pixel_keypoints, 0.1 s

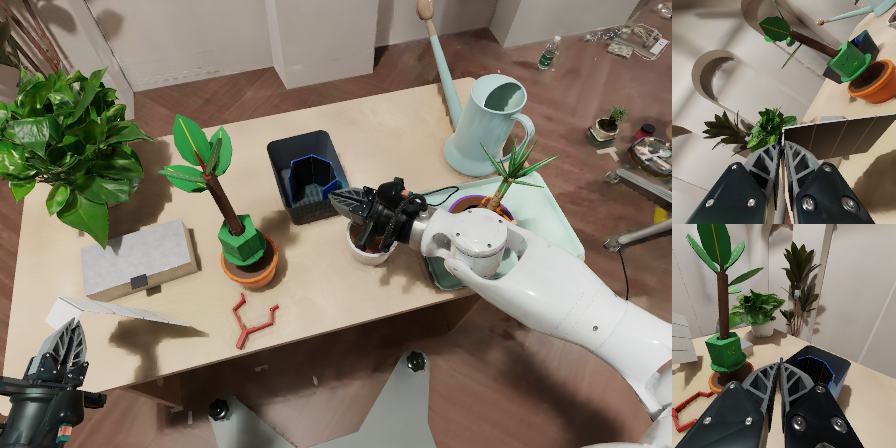R 3 -44 732, -84 -31 44, 50 -76 42, 0. L -383 151 596, -1 -82 57, 55 47 69, 3. Camera 817, 0 -49 -87

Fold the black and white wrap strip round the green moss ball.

R563494500499469500505457500 L199780504239649499229643502
